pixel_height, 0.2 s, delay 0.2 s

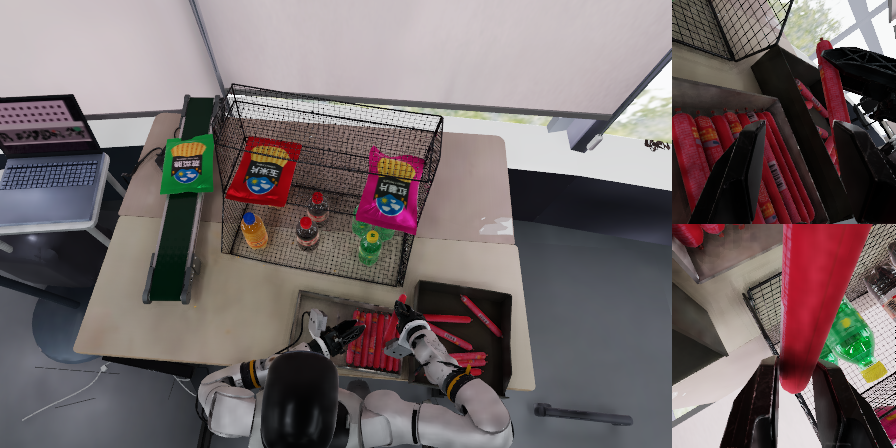R 170 994 266, -18 61 78, -82 -52 22, 16. L 63 1014 220, 84 11 52, 41 -77 -49, 38. Camera 1113, 1 90 44, 100 -1 0

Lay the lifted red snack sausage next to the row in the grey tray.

R386303118515492502484 L358326097501500500501
